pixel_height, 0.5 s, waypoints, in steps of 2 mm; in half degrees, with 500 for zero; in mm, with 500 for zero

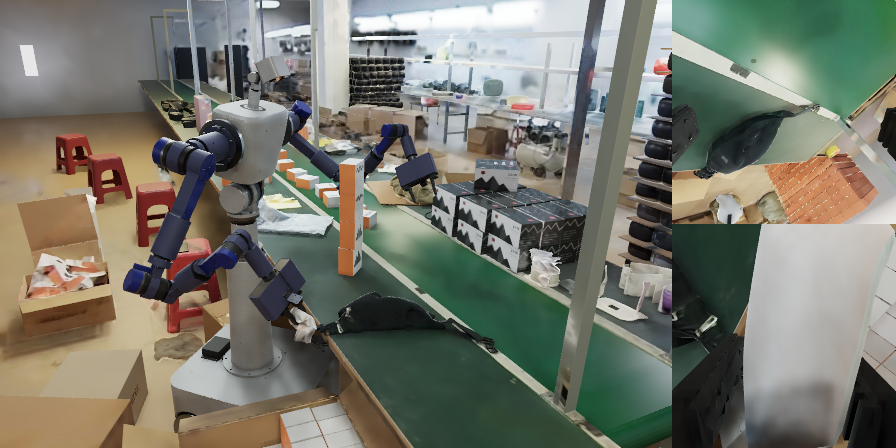R -103 715 1221, 48 87 14, -51 40 -76, 32. L 338 562 1855, 25 78 -57, 82 -49 -31, 81. Camera 1333, 0 34 94, 100 0 0

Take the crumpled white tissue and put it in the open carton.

R267360261494508524494 L424196385500500500501
